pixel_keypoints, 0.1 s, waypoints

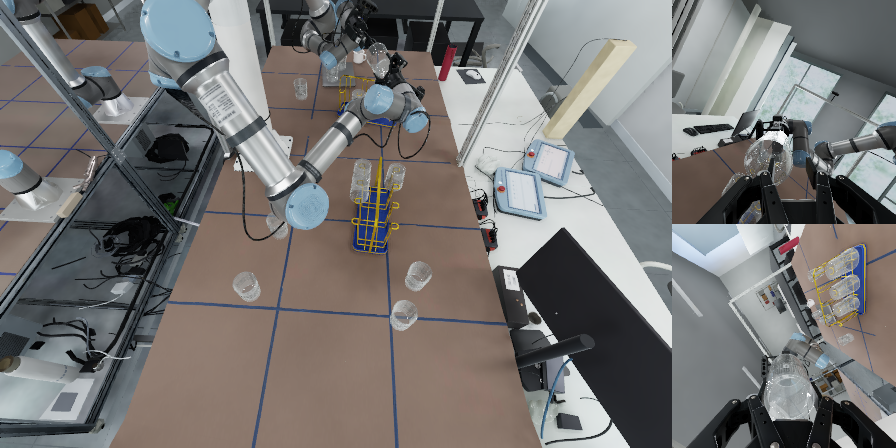R 166 -564 1007, -23 -83 52, -51 55 66, 71. L 117 -640 1031, 27 83 -48, -82 -7 -57, 52. Camera 1004, 1 -57 -82

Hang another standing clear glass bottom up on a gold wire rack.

R559291483553250494543274475 L521206498520221488542240509
